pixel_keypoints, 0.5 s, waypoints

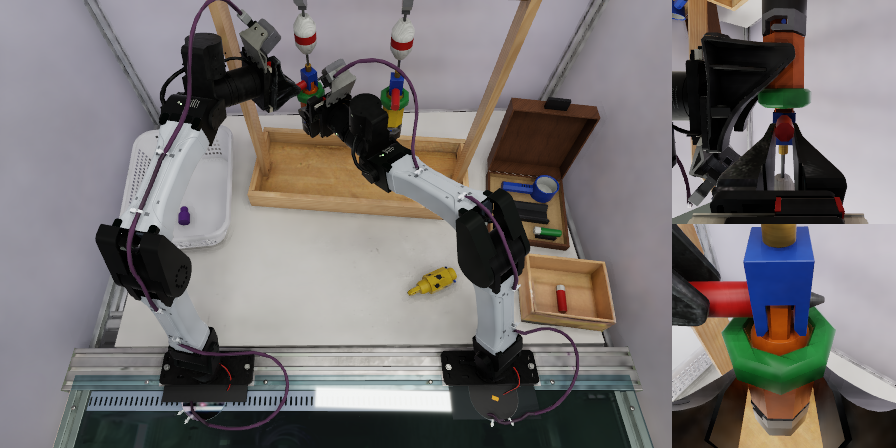R -54 -259 904, -63 -68 39, 78 -55 30, 48. L -87 -275 826, 77 -43 47, -62 -67 41, 17. Camera 948, -2 -50 -87

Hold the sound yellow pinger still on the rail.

R510372501457340496493309506 L404321499448283505465307495
